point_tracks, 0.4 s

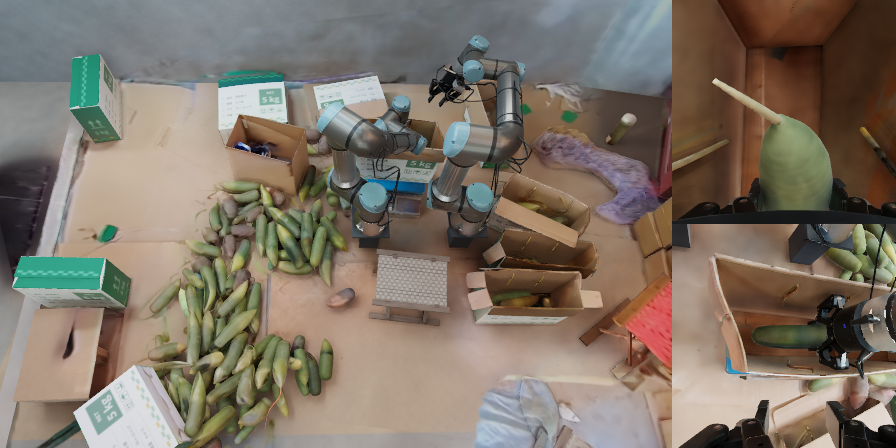R 426 -524 2025, -40 51 76, -92 -24 -32, 50. L 266 -347 2186, 0 46 89, 4 -89 46, 55. Camera 2039, 0 -45 -89
0: (451.7, 80.8, 1.934)
1: (442.4, 104.2, 2.037)
2: (428.4, 99.0, 2.014)
10: (396.4, 132.7, 2.079)
11: (393.4, 142.5, 2.203)
12: (393.6, 155.7, 2.169)

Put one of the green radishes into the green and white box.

0: (451.7, 80.8, 1.934)
1: (442.3, 104.2, 2.036)
2: (428.4, 99.0, 2.014)
10: (395.3, 139.1, 2.116)
11: (392.4, 151.7, 2.231)
12: (392.5, 157.9, 2.215)
